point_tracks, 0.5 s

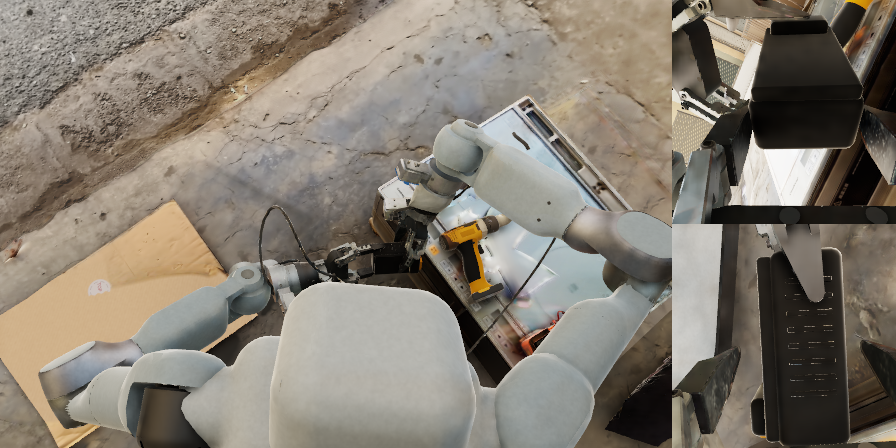R 133 72 1229, -32 72 61, -7 -66 75, 80. L 97 72 1233, 95 -23 22, 2 74 68, 62. Camera 1480, 1 -33 -94
0: (420.2, 216.8, 1.156)
1: (400.9, 274.2, 1.192)
2: (394.1, 241.5, 1.266)
10: (327.9, 270.9, 1.207)
11: (379.9, 270.1, 1.261)
12: (381.2, 243.8, 1.206)

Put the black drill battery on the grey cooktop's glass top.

0: (423.9, 201.9, 1.126)
1: (404.1, 261.2, 1.162)
2: (395.6, 228.1, 1.236)
10: (328.1, 270.7, 1.206)
11: (380.5, 263.6, 1.246)
12: (381.1, 250.2, 1.218)
